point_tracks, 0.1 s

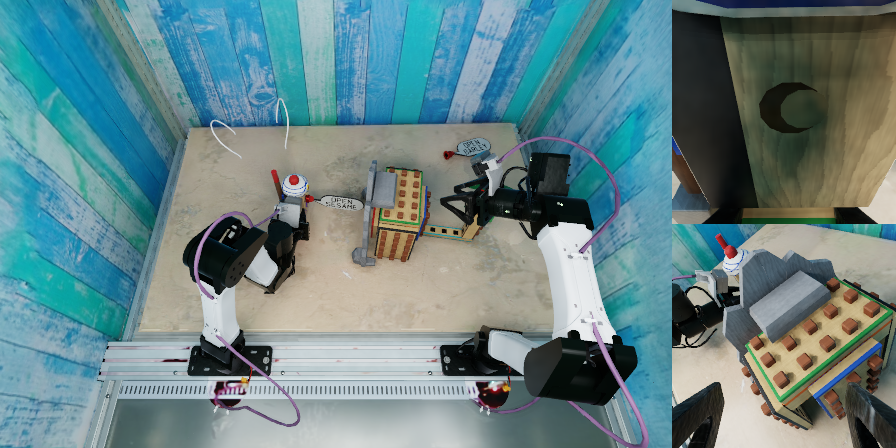R 250 -60 788, -73 -18 66, 66 -46 60, 60. L -109 -47 1038, 17 -75 65, 99 14 -9, 31. Camera 943, -2 -49 -87
0: (511.0, 204.1, 0.709)
1: (443.6, 203.8, 0.764)
2: (461.1, 188.3, 0.812)
10: (286.7, 240.2, 0.960)
11: (306.4, 208.5, 1.035)
12: (288.7, 206.1, 1.040)

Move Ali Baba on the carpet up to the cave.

0: (511.0, 204.0, 0.709)
1: (443.6, 203.7, 0.764)
2: (461.0, 188.1, 0.812)
10: (289.5, 240.4, 0.960)
11: (303.3, 207.9, 1.037)
12: (296.3, 207.0, 1.039)
